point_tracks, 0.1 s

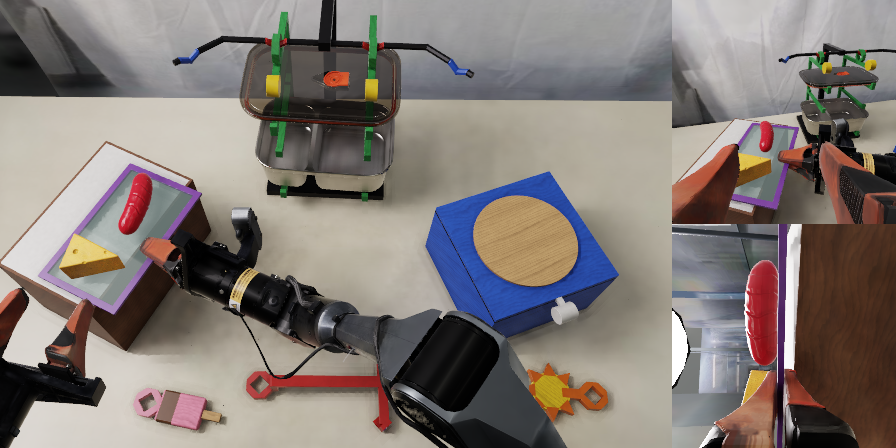R -241 32 775, -90 -36 25, 3 51 86, 4. L -276 81 564, 19 -74 64, 98 18 -8, 59. Camera 849, 0 -50 -86
0: (231.5, 283.4, 0.745)
1: (151.4, 243.7, 0.765)
2: (156.8, 252.4, 0.785)
10: (-22.3, 428.8, 0.487)
11: (88.6, 315.9, 0.561)
12: (11.3, 300.3, 0.567)

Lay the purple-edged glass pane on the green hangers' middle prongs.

0: (230.6, 281.0, 0.738)
1: (149.7, 240.5, 0.757)
2: (153.9, 247.8, 0.774)
10: (-22.3, 429.0, 0.487)
11: (89.4, 316.2, 0.561)
12: (10.9, 300.3, 0.567)
